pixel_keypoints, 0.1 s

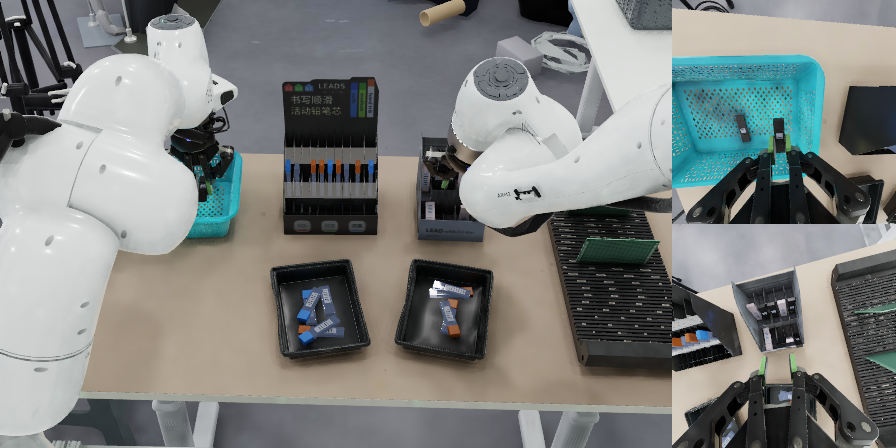R 208 -69 1288, -1 33 94, 98 21 -7, 33. L -245 -67 1397, 2 69 72, 100 -5 3, 15. Camera 968, 0 -74 -68

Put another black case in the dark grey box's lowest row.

R614378496585424494618439493 L362361473380435477369435479
